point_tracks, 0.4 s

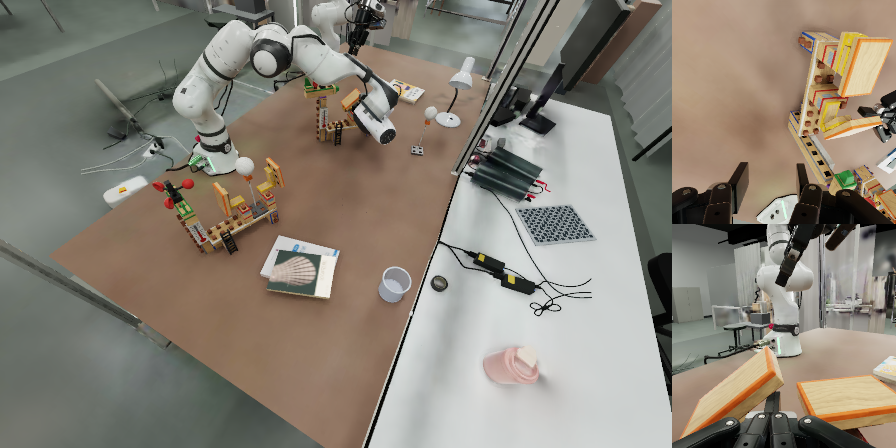R 116 -577 1260, -23 -71 67, 97 -15 18, 0. L 81 -830 1295, -32 88 36, 46 47 -75, 45. Camera 860, 6 -60 -80
0: (368.5, 112.6, 1.180)
1: (358.5, 101.8, 1.258)
2: (362.6, 101.5, 1.262)
10: (361.6, 24.6, 1.252)
11: (356.3, 52.9, 1.271)
12: (349.4, 53.0, 1.319)

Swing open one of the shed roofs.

0: (361.9, 108.7, 1.152)
1: (352.6, 98.1, 1.231)
2: (356.8, 97.9, 1.235)
10: (361.6, 24.6, 1.252)
11: (356.3, 52.9, 1.271)
12: (349.5, 53.0, 1.319)
